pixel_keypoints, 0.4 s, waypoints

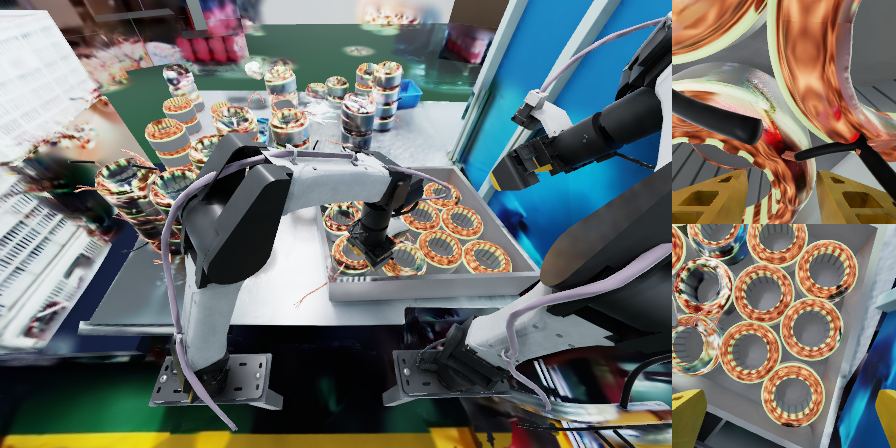R 335 -94 449, -23 24 94, 90 -33 30, 94. L 73 80 575, -2 65 76, 61 61 -50, 36. Camera 567, 1 -64 -77

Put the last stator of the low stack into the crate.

R759368500657437498700412502 L507474396521548403497514429
